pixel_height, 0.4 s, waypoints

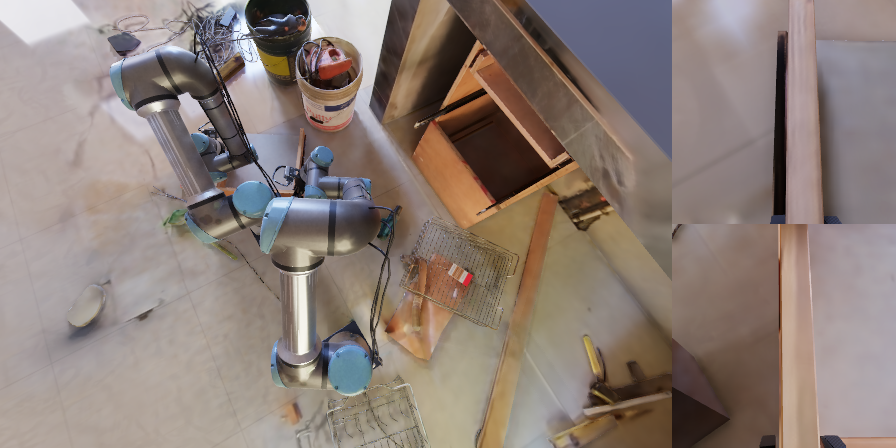R -163 1130 447, -43 90 -10, 5 13 99, 25. L -514 1239 705, 1 93 38, 100 0 -3, 19. Camera 1309, 1 96 27, 100 -1 0

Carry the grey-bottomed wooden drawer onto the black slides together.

R295195183500500500478 L228153070500500500481
